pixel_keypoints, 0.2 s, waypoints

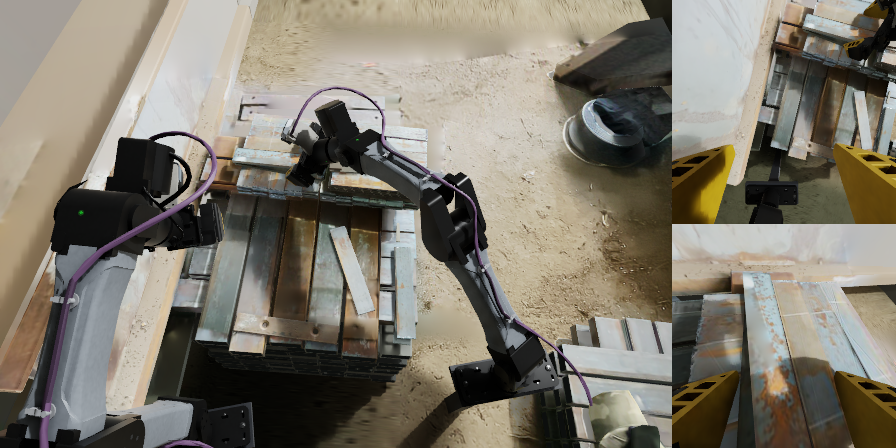R -93 -166 1017, -68 -2 73, 34 -89 30, 93. L -258 10 683, -9 6 99, 98 -15 10, 93. Camera 889, 0 -50 -86

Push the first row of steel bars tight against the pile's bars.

R502381512462415517481358511 L320503500
